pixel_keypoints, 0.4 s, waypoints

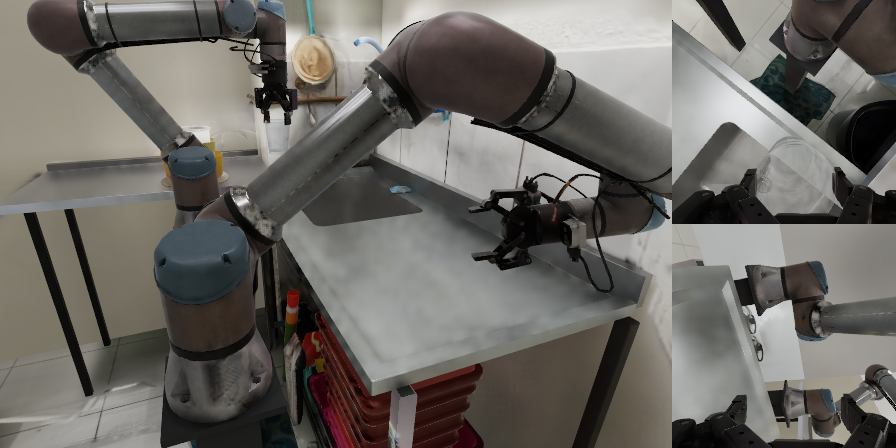R 255 19 718, -98 14 13, -17 -96 -24, 88. L -179 -308 1150, 0 93 38, -86 -19 47, 75. Camera 442, 0 -92 -38

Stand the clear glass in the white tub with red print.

R699502500 L427266584423324564438324597
